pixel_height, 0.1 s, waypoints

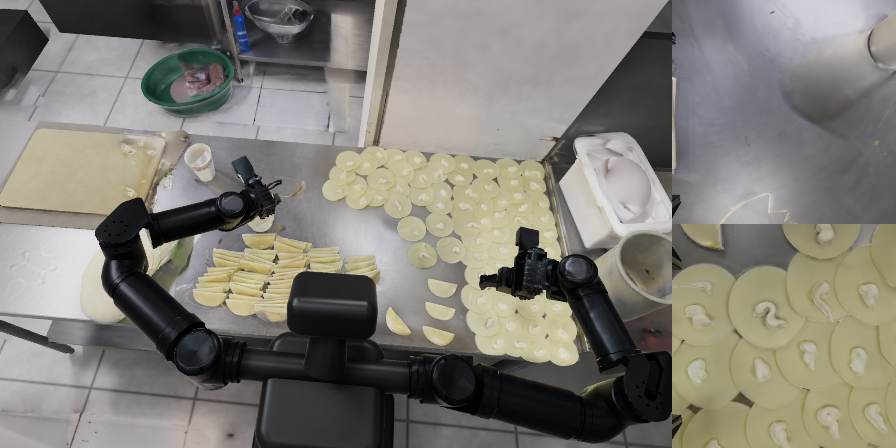R 468 1068 363, 3 99 10, 96 0 -27, 97. L -219 1107 626, -21 93 29, 86 3 52, 100. Camera 1148, 2 88 47, 100 -2 0

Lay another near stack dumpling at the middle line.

R501291080500500500501 L258213028500500500501
